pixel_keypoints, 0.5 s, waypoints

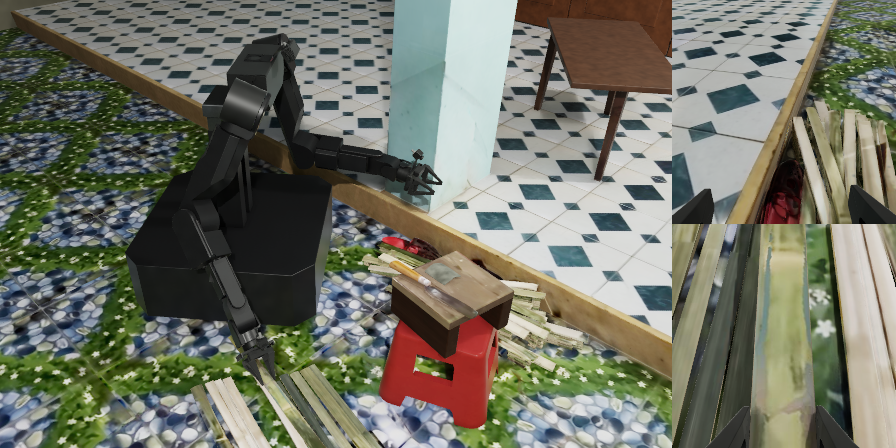R -189 424 1688, 43 88 -20, -84 30 -45, 33. L 335 -125 2075, 86 42 -30, -49 49 -72, 69. Base. Camera 1412, 0 -83 -56

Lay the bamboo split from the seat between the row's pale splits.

R404689504424748499417752508 L567424500592455498603435502 B500500500
